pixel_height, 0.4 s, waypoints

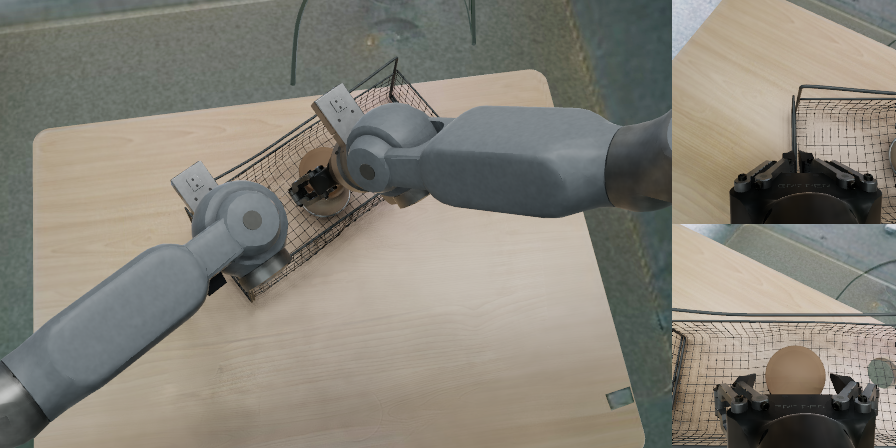R -19 1043 489, -26 91 34, 79 0 62, 89. L -161 1049 383, -22 93 29, 79 0 61, 6. Camera 1117, 0 93 37, 100 0 0

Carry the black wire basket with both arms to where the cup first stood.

R325174084500500500501 L217247067500500500494
